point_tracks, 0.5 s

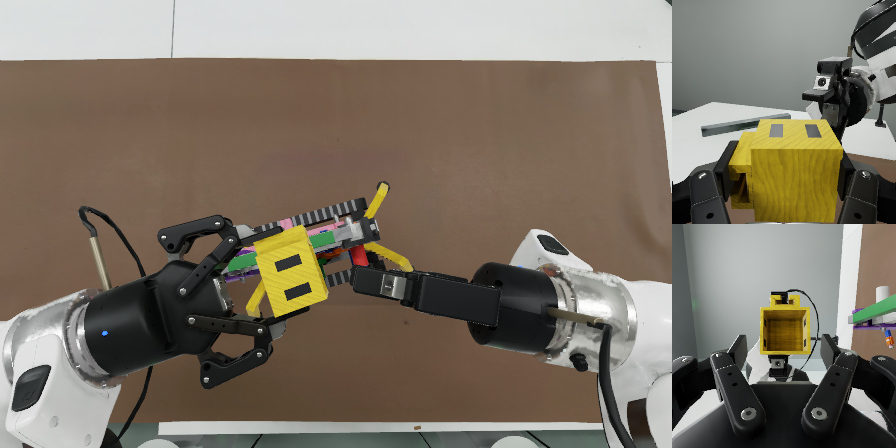R 19 49 314, -98 -19 2, 0 11 99, 72. L -41 41 307, 94 -34 4, 34 93 -11, 68. Camera 748, 0 -11 -99
0: (487.1, 302.6, 0.312)
1: (361.1, 280.1, 0.269)
2: (354.4, 275.7, 0.360)
10: (161.5, 315.9, 0.302)
11: (306.7, 316.8, 0.302)
12: (274.7, 223.3, 0.312)

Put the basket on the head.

0: (487.2, 302.7, 0.312)
1: (361.2, 280.3, 0.269)
2: (354.5, 275.9, 0.359)
10: (164.1, 312.2, 0.302)
11: (301.9, 291.8, 0.304)
12: (284.7, 240.9, 0.309)
